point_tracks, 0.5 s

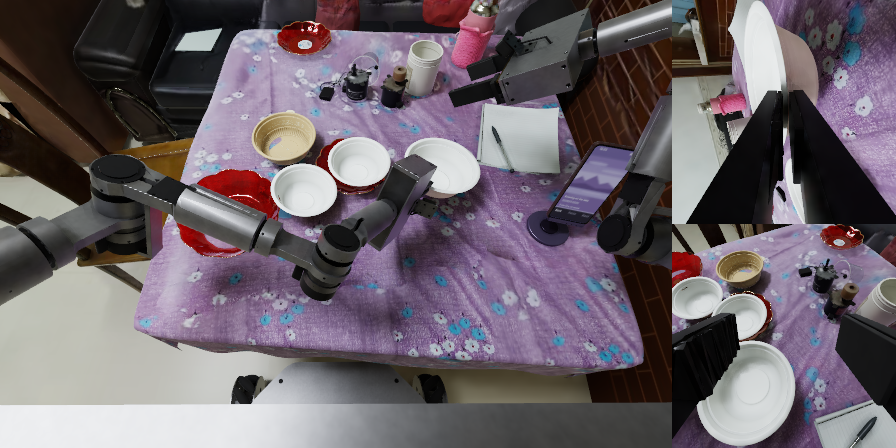R 232 -246 561, -64 -3 77, 53 -74 42, 72. L 165 -74 613, 55 -33 77, -32 77 55, 5. Base. Head 0 62. Camera 602, -1 -47 -88
0: (546.2, 58.3, 0.469)
1: (458.2, 98.8, 0.542)
2: (477.0, 69.7, 0.581)
10: (397.2, 202.6, 0.520)
11: (419.2, 190.5, 0.620)
12: (425.2, 179.8, 0.606)
base: (0.000, 0.000, 0.000)
head: (0.006, 1.080)

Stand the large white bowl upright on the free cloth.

0: (546.3, 58.4, 0.469)
1: (458.3, 98.8, 0.542)
2: (477.1, 69.8, 0.581)
10: (400.5, 201.1, 0.526)
11: (422.0, 187.9, 0.624)
12: (426.9, 179.3, 0.613)
